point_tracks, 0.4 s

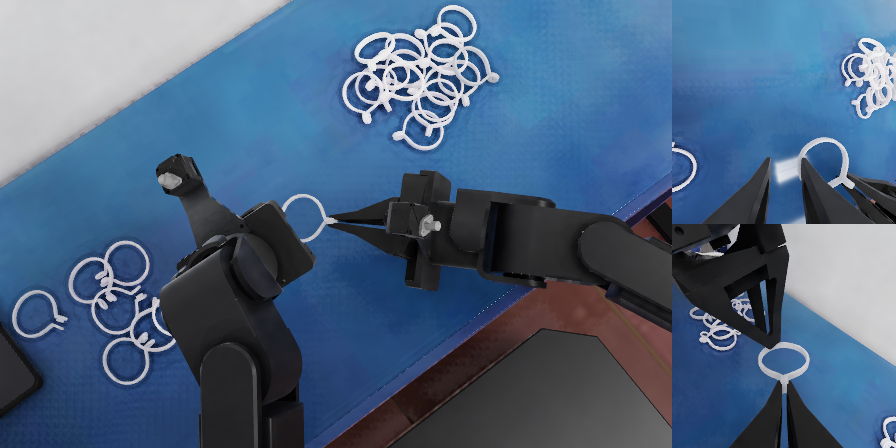R 6 -1 821, -93 -10 36, 14 -99 8, 3. L -61 11 818, 16 -26 95, 81 -52 -28, 23. Base. Camera 885, 0 -26 -97
0: (470.4, 236.4, 0.778)
1: (340.5, 235.2, 0.820)
2: (343.9, 210.4, 0.822)
10: (233.9, 277.7, 0.704)
11: (288.1, 223.7, 0.812)
12: (250.9, 248.1, 0.824)
base: (0.000, 0.000, 0.000)

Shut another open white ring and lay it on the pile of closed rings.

0: (469.7, 236.7, 0.780)
1: (340.5, 233.7, 0.822)
2: (343.4, 212.3, 0.824)
10: (230.8, 275.0, 0.703)
11: (283.3, 222.5, 0.812)
12: (249.2, 245.2, 0.823)
base: (0.000, 0.000, -0.001)
